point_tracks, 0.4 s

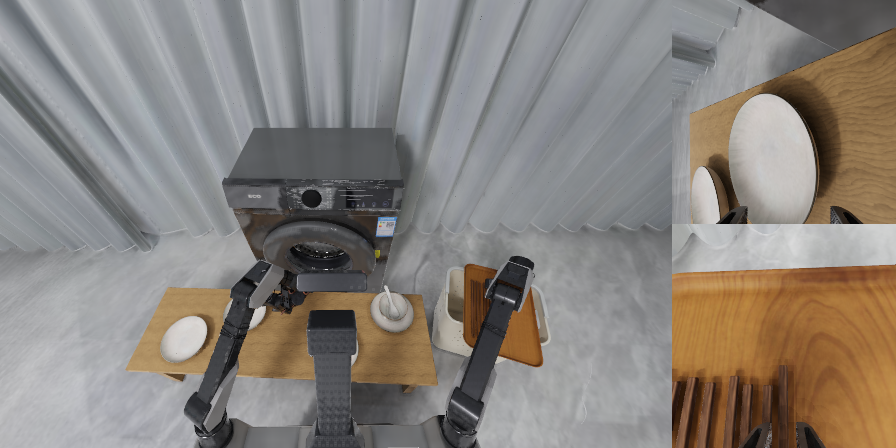R 652 275 1075, 14 37 92, 95 22 -23, 9. L -267 333 1035, -67 39 63, 72 54 43, 40. Camera 1393, -3 -66 -75
0: (507.4, 286.3, 0.965)
1: (490.2, 289.7, 1.079)
2: (497.8, 291.7, 1.072)
10: (285.3, 301.8, 0.959)
11: (275.1, 310.8, 1.048)
12: (262.5, 304.8, 1.022)

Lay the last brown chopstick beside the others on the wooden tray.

0: (508.4, 285.9, 0.961)
1: (491.1, 289.4, 1.075)
2: (498.7, 291.4, 1.068)
10: (285.3, 301.8, 0.959)
11: (275.1, 310.8, 1.048)
12: (262.4, 304.8, 1.022)
